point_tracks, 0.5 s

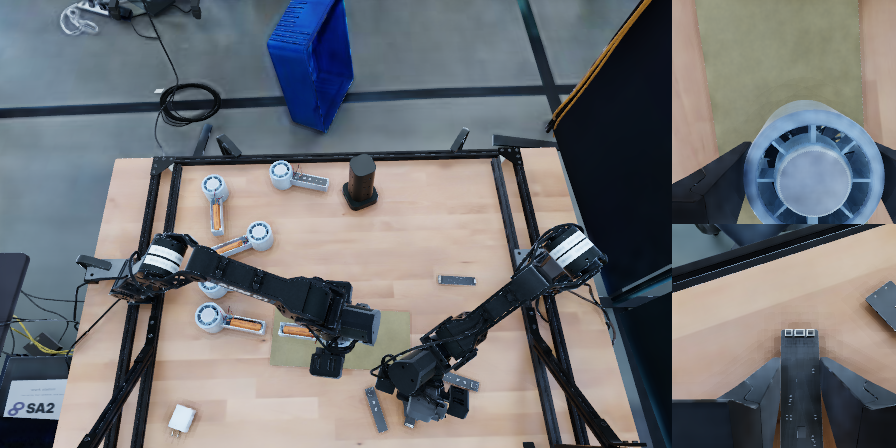R 163 400 939, -18 86 47, -95 -28 14, 19. L 5 236 936, 20 43 88, -14 90 -41, 59. Camera 1035, 0 -42 -91
0: (428.6, 372.7, 0.883)
1: (421.7, 415.9, 0.937)
2: (403.6, 409.5, 0.942)
10: (325.9, 322.0, 0.831)
11: (335.7, 354.6, 0.920)
12: (340.8, 317.0, 0.953)

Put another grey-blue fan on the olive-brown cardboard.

0: (428.6, 372.8, 0.883)
1: (418.3, 414.7, 0.938)
2: (407.1, 410.8, 0.941)
10: (354.2, 317.0, 0.870)
11: (363.1, 343.7, 0.964)
12: (363.3, 315.1, 0.990)
